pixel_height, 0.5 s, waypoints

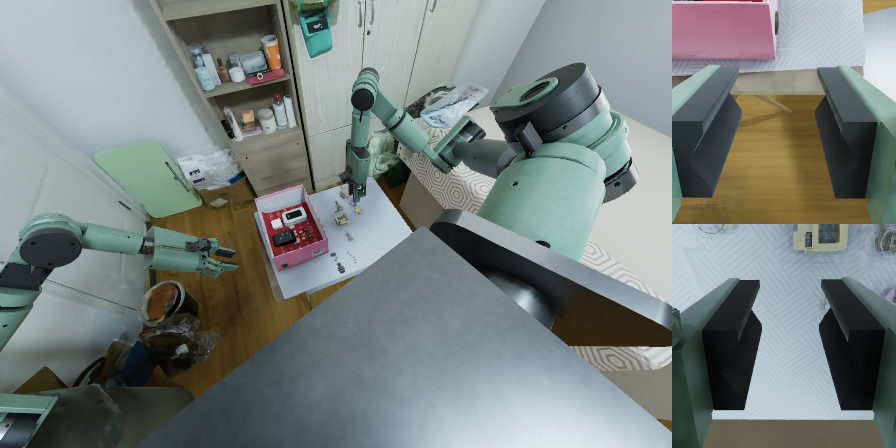R 61 599 535, 0 100 0, -39 0 92, 23. L -302 589 283, 53 82 22, 39 0 -92, 31. Base. Head -38 55. Camera 787, 0 82 57, 100 0 0

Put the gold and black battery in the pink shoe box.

done
